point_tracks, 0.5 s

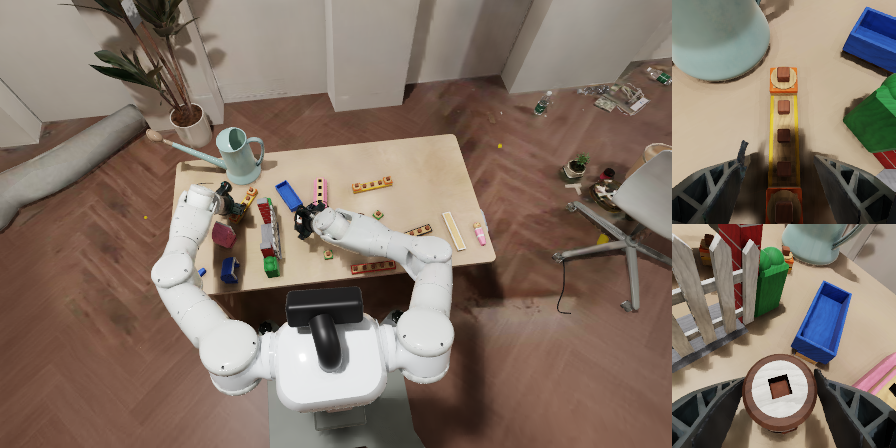R -121 -18 1397, -49 -9 87, 51 -83 20, 51. L -376 -67 1446, 24 0 97, 90 37 -22, 51. Camera 1304, -2 -46 -89
0: (317.4, 222.0, 1.293)
1: (297.4, 227.4, 1.390)
2: (307.7, 211.0, 1.405)
10: (219.2, 204.7, 1.329)
11: (244.1, 209.5, 1.438)
12: (228.2, 202.8, 1.453)

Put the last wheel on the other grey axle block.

0: (317.1, 223.6, 1.272)
1: (302.3, 223.6, 1.378)
2: (304.2, 215.3, 1.377)
10: (219.2, 204.8, 1.329)
11: (244.3, 209.6, 1.438)
12: (228.2, 202.8, 1.453)
